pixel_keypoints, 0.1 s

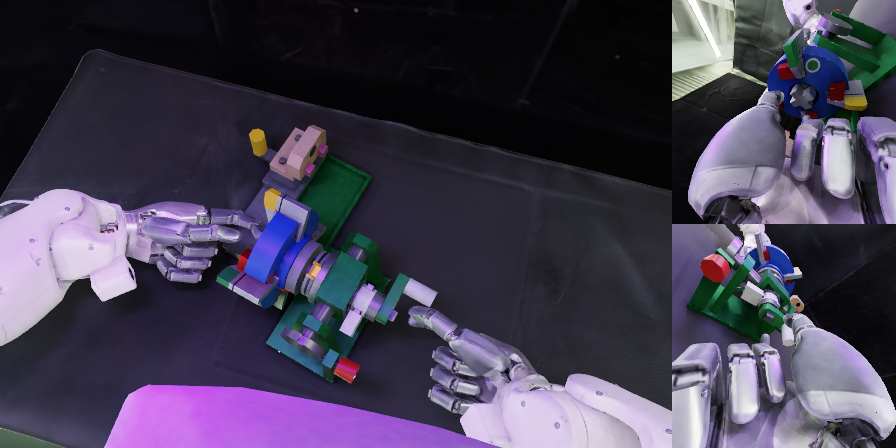R 97 118 693, -86 -43 27, -9 -38 -92, 38, tips -47 -69 201, -43 -115 201, -21 -75 99, -2 -79 92, 15 -87 82. L -121 22 741, 91 28 -31, 33 0 94, 52, tips -52 67 200, -51 130 201, -20 75 102, 0 77 96, 19 83 84. Camera 796, 0 -40 -92

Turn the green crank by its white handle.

R671718500578652503580635497t500500500i500501500l500500500 L331485500418521503390524497t500500500i500500500m500500500r500500500
